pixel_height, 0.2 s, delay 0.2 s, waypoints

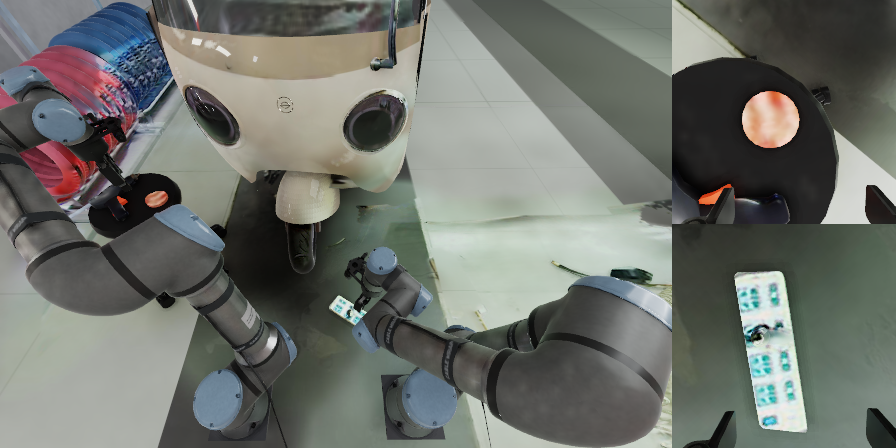R 107 937 394, -3 100 7, 66 -3 75, 88. L -643 566 609, 4 100 7, 64 3 -76, 88. Camera 1124, -1 79 62, 100 1 0

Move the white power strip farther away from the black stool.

R360310118493485496500 L113176555492518505500
